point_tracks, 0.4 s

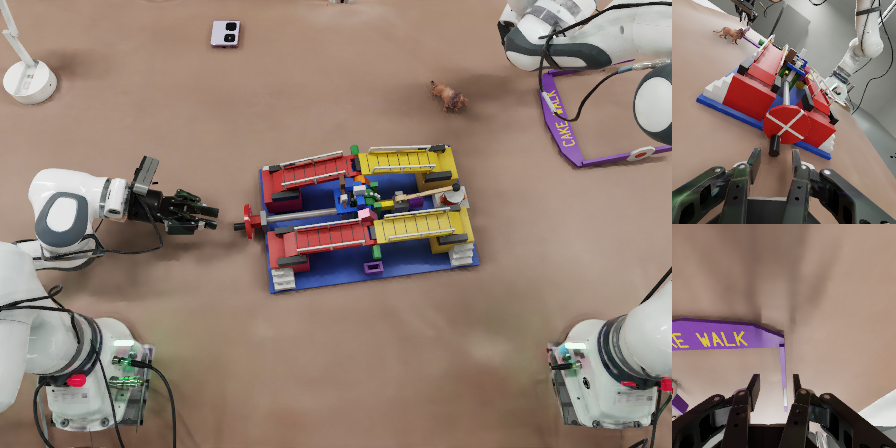R 559 -419 1159, 59 21 78, -13 -93 35, 40. L -278 -10 1039, 94 20 29, 11 61 -78, 38. Camera 1027, -1 -35 -94
0: (547.6, 31.5, 1.065)
1: (562.7, 66.6, 1.148)
2: (555.5, 47.4, 1.169)
10: (156.3, 208.4, 1.005)
11: (211.1, 227.4, 1.017)
12: (213.6, 211.9, 1.062)

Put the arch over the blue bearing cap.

0: (545.2, 32.5, 1.079)
1: (561.5, 66.3, 1.161)
2: (554.0, 47.3, 1.182)
10: (156.2, 208.4, 1.005)
11: (211.0, 227.4, 1.017)
12: (213.5, 211.9, 1.062)
